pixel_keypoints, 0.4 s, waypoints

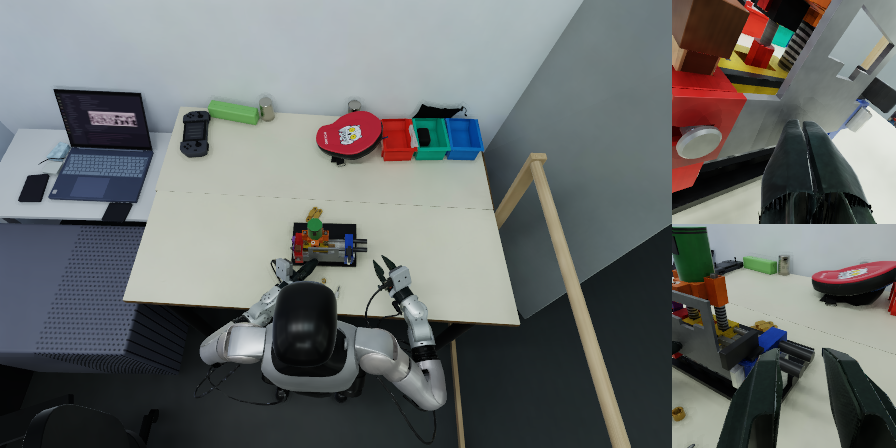R 122 103 1054, -49 -74 45, 87 -43 23, 23. L -66 114 1129, 67 -64 37, 65 28 -70, 0. Camera 1126, 2 -48 -88

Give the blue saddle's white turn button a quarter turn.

R546622526526564528544560524 L450599500480559500476555500
